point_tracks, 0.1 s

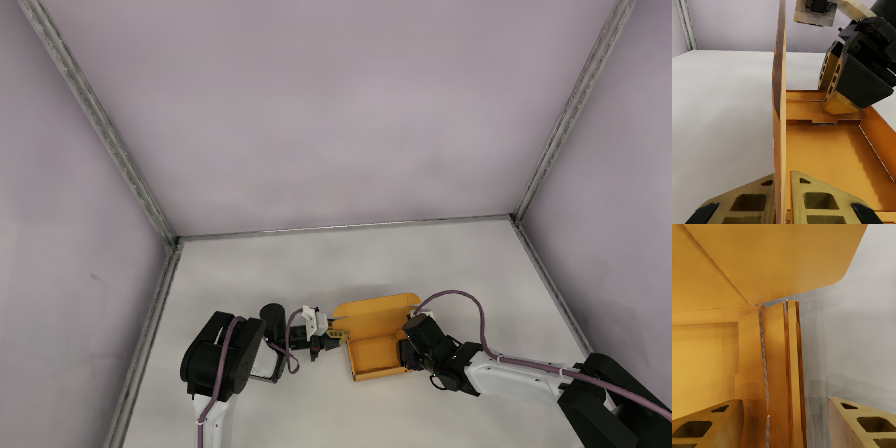R 190 305 865, -13 16 98, 99 -5 14, 39. L 21 269 868, 99 -7 13, 14 71 -69, 1. Camera 884, -3 -68 -73
0: (432.3, 358.2, 0.747)
1: (401.3, 348.9, 0.861)
2: (424.4, 346.5, 0.869)
10: (295.8, 337.9, 0.853)
11: (345.1, 336.3, 0.861)
12: (343.8, 328.6, 0.875)

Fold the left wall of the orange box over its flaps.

0: (432.3, 358.2, 0.747)
1: (401.6, 349.0, 0.861)
2: (424.2, 346.6, 0.869)
10: (295.8, 337.9, 0.853)
11: (345.0, 336.2, 0.861)
12: (343.8, 328.7, 0.875)
